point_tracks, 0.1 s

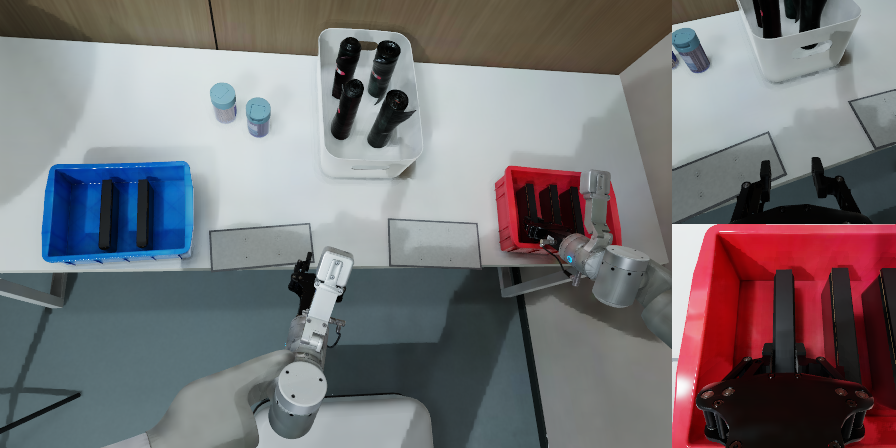R 422 -3 948, -11 -34 93, 99 6 14, 20. L -25 70 758, 9 -59 80, 96 25 8, 39. Camera 875, 15 -29 -94
0: (568.2, 244.3, 0.836)
1: (525.5, 222.0, 0.945)
2: (543.2, 223.2, 0.951)
10: (311.9, 318.7, 0.661)
11: (337.9, 269.4, 0.760)
12: (304.4, 260.9, 0.755)

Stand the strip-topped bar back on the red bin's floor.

0: (568.1, 244.2, 0.836)
1: (527.4, 222.2, 0.946)
2: (541.0, 223.1, 0.950)
10: (311.8, 318.7, 0.661)
11: (338.1, 269.5, 0.760)
12: (304.1, 260.9, 0.756)
